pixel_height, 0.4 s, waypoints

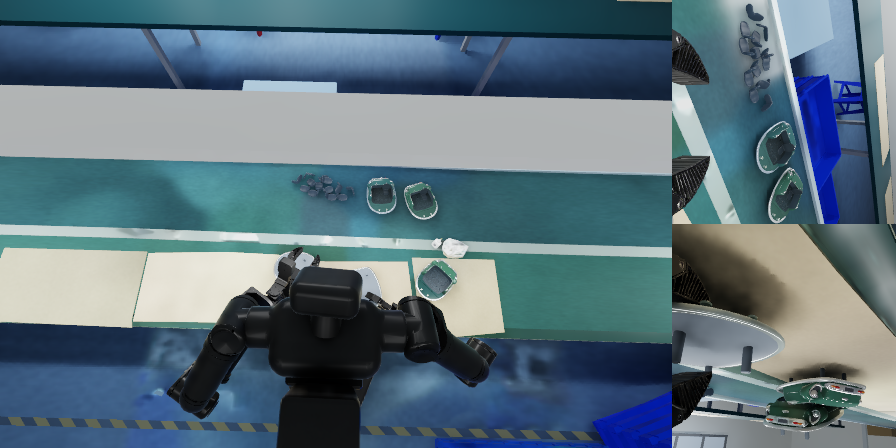R 154 1455 190, -75 38 54, -32 -92 21, 53. L -98 1199 318, 42 50 76, 89 -6 -45, 61. Camera 1506, 0 94 34, 100 0 0

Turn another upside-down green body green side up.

R371296074499501499454 L309254307500500500501
